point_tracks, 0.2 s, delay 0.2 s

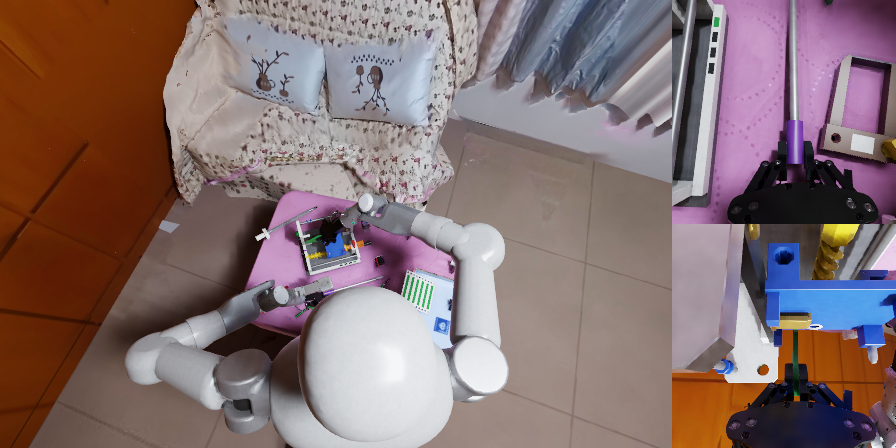R -59 48 1182, -68 44 59, 26 89 -37, 4. L -40 257 1225, 61 9 79, 31 89 -34, 16. Camera 1262, -2 -37 -93
0: (342.5, 222.6, 1.111)
1: (318.5, 234.3, 1.187)
2: (320.1, 240.6, 1.178)
10: (302.8, 296.0, 1.131)
11: (326.6, 298.2, 1.219)
12: (323.8, 288.9, 1.231)

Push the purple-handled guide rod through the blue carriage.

0: (342.5, 222.6, 1.111)
1: (318.7, 234.9, 1.186)
2: (320.0, 240.0, 1.179)
10: (302.4, 296.0, 1.124)
11: (325.8, 296.5, 1.214)
12: (324.2, 291.2, 1.221)
